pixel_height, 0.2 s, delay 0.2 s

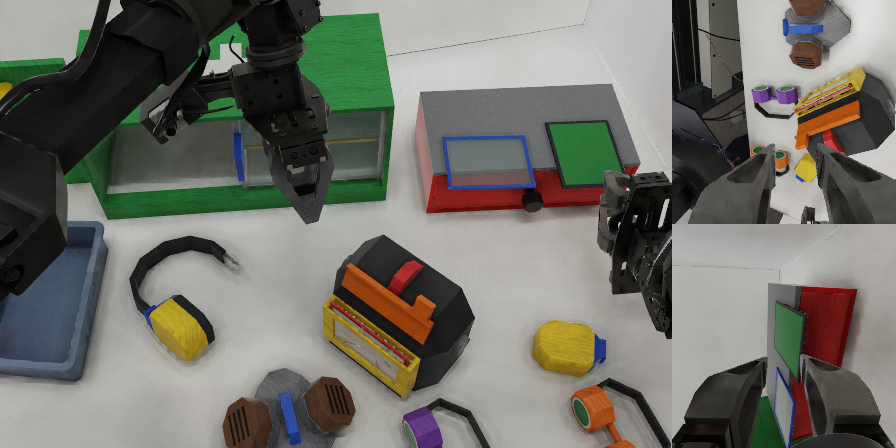R 325 702 515, -5 33 94, 7 94 -32, 29. L -24 520 368, 17 89 -42, -18 44 88, 25. Camera 826, 0 83 55, 100 0 0

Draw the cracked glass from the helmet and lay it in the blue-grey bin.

R603195104504502508499 L303189319502487513501
